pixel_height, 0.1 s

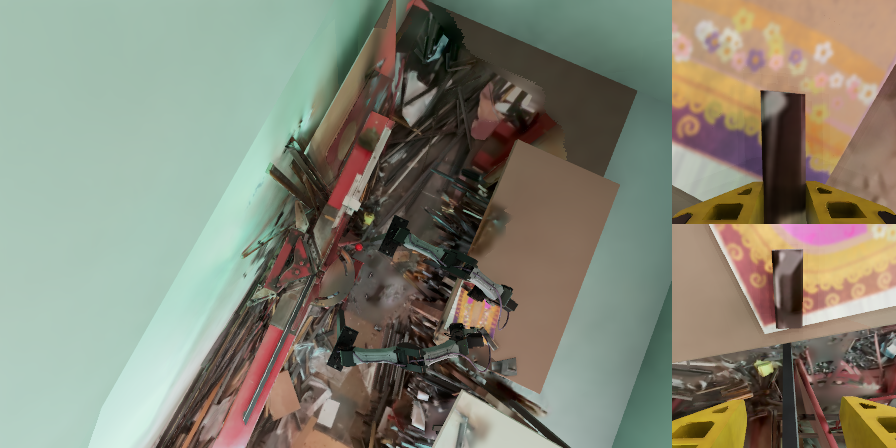R 681 1452 -188, -1 100 0, -56 0 -83, 44. L 623 1536 -407, 32 95 5, 14 0 -99, 19. Camera 1578, 0 100 9, 100 0 0

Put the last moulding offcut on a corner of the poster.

R473288126500500500501 L455328030500500500481
